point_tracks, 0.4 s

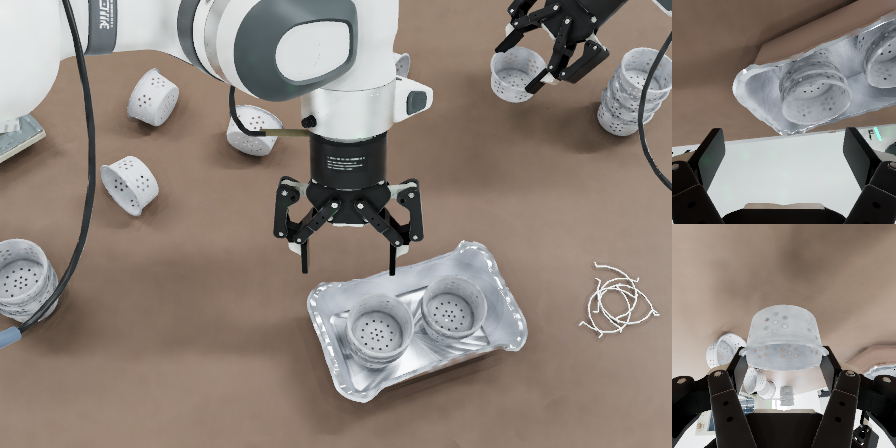R 234 -201 1014, -60 62 50, 44 78 -44, 68. L 14 50 825, 1 86 50, 100 3 -7, 88. Camera 867, 7 -48 -88
0: (586.9, -1.4, 0.953)
1: (498.3, 46.2, 1.033)
2: (535.2, 93.5, 0.994)
10: (348.4, 169.3, 0.765)
11: (400.0, 273.0, 0.822)
12: (298.3, 269.9, 0.829)

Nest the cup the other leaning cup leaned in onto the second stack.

0: (573.7, 27.3, 0.899)
1: (500.8, 98.5, 0.973)
2: (524.8, 122.5, 0.947)
10: (260.2, 153.1, 0.755)
11: (324.7, 250.6, 0.820)
12: (228.2, 241.3, 0.844)
